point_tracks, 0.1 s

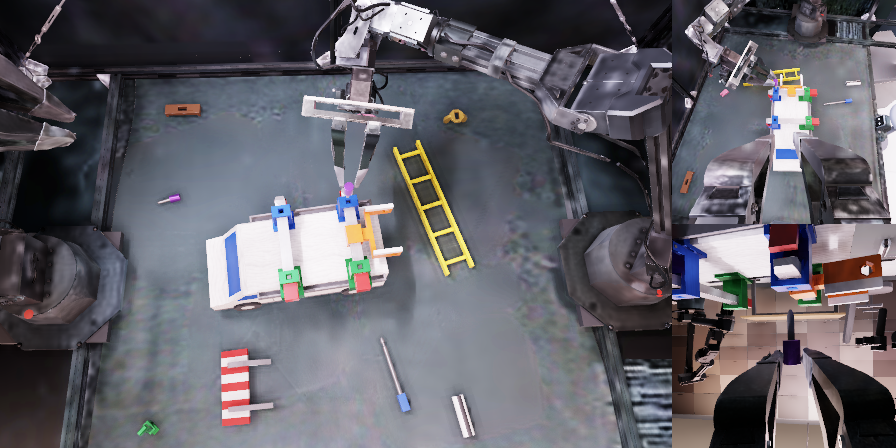R 19 -61 678, -10 97 20, 99 11 -2, 12. L -225 -82 397, 74 11 66, 16 93 -34, 15. Camera 822, 1 -34 -94
0: (359.7, 91.4, 0.654)
1: (338.4, 178.9, 0.678)
2: (361.3, 181.4, 0.678)
10: (-145.8, 78.1, 0.318)
11: (59.2, 142.4, 0.391)
12: (60.3, 105.2, 0.403)

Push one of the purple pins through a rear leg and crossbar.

0: (359.2, 91.7, 0.657)
1: (342.8, 179.6, 0.680)
2: (357.1, 181.0, 0.679)
10: (-146.1, 77.8, 0.318)
11: (59.0, 142.0, 0.391)
12: (60.1, 105.1, 0.403)
